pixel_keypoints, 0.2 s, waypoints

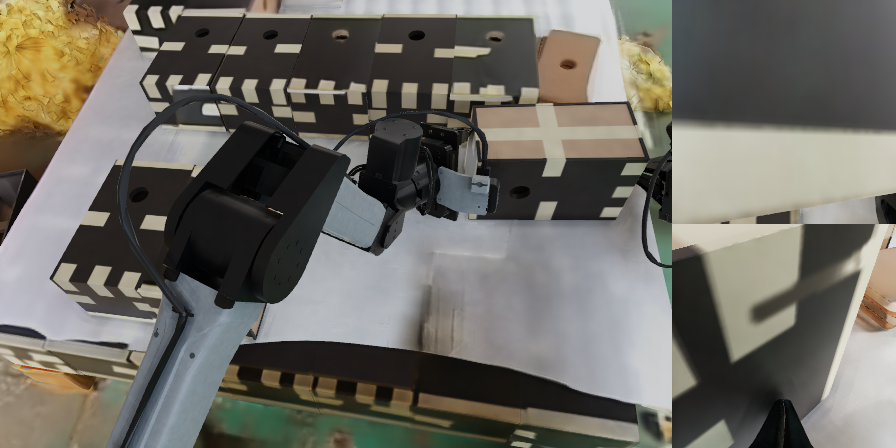R 427 -78 741, -60 -32 74, 72 -62 31, 0. L 189 -95 766, 72 -35 59, 6 89 46, 88. Camera 659, -11 -58 -81

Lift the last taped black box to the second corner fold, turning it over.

R863450497771423492777411493 L590449479640465478646358473
